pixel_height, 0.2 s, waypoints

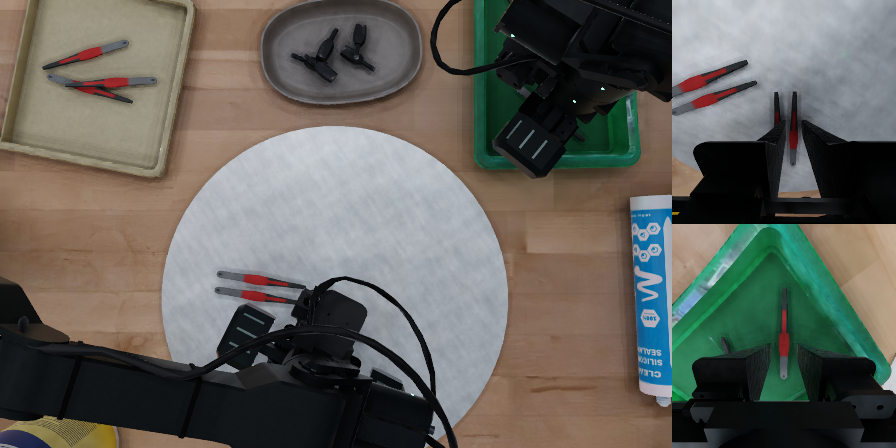R 233 681 143, 1 100 0, -63 1 -78, 26. L -33 686 -139, 1 100 -1, 89 -1 -45, 18. Camera 704, -1 100 2, 100 1 0

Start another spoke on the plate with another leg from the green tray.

R548108015500501500497 L313354039500495500506
